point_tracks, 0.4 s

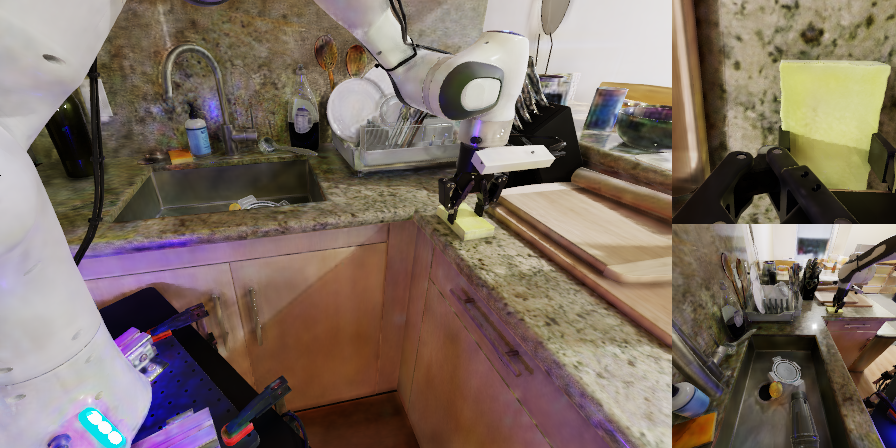R 278 -14 717, 1 85 53, -98 12 -18, 58. Camera 366, -1 -87 -49
0: (476.4, 165.3, 0.653)
1: (481.1, 215.5, 0.723)
2: (448.1, 219.9, 0.710)

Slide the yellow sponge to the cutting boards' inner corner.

0: (476.2, 165.8, 0.665)
1: (473.0, 217.6, 0.727)
2: (457.2, 219.3, 0.721)
